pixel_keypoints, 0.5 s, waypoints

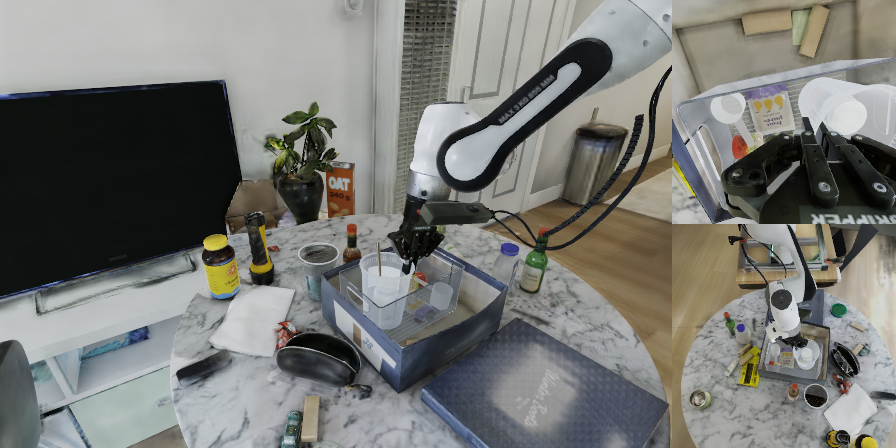R 160 96 781, -13 92 37, -92 3 -39, 9. Camera 587, -2 -89 -45

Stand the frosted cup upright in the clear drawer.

R581498510578570516561572509
